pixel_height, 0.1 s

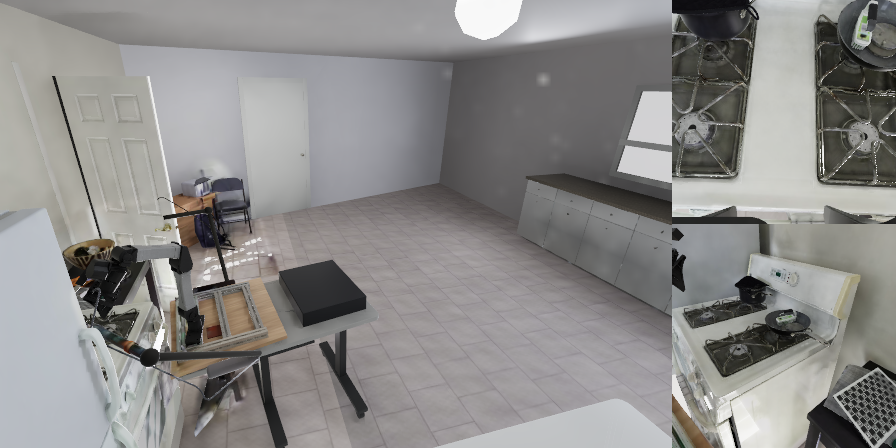R -911 817 1099, -60 79 -15, -28 -3 96, 74. Camera 1047, 0 38 93, 100 0 0

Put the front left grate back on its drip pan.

R106309236498503501499
